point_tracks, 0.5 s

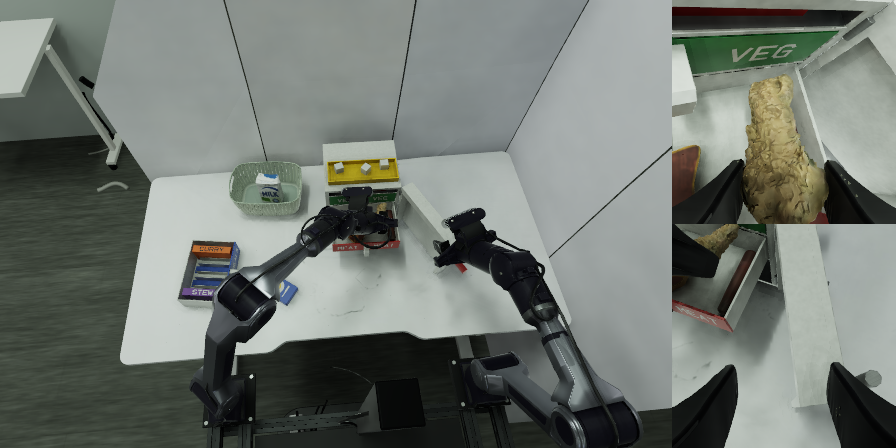R 258 38 893, -27 -18 95, 91 -38 19, 51. L 114 -5 1008, 52 0 85, 85 1 -52, 44. Camera 1038, -2 -48 -88
0: (479.3, 253.4, 0.779)
1: (434.1, 246.5, 0.887)
2: (460.0, 234.7, 0.900)
10: (357.6, 222.2, 0.905)
11: (390.7, 222.4, 0.991)
12: (368.5, 222.1, 1.024)

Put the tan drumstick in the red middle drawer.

0: (479.4, 253.4, 0.780)
1: (434.3, 246.5, 0.887)
2: (459.9, 234.7, 0.900)
10: (357.2, 226.7, 0.927)
11: (382.0, 225.7, 1.024)
12: (375.2, 225.7, 1.034)
